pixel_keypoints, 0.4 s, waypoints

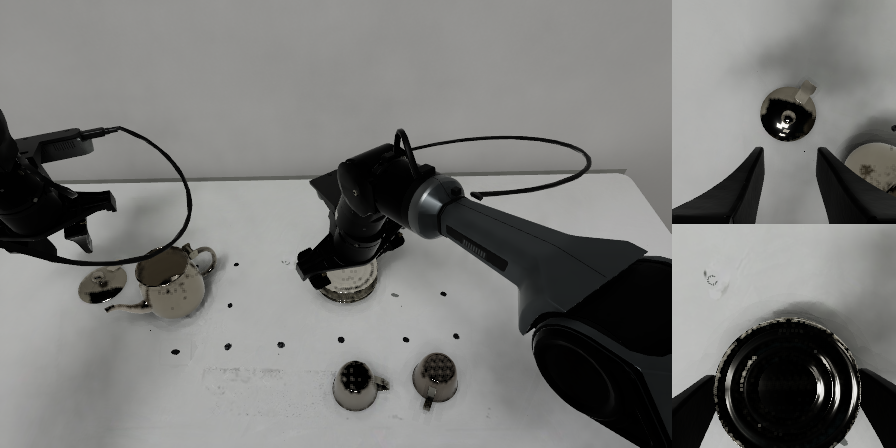R 13 59 626, -14 47 87, 84 -40 36, 93. L -352 29 569, -5 53 85, 94 -25 22, 37. Camera 538, -2 -68 -73

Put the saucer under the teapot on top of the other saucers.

R525509515482587518535544507 L182453500259523501209542499
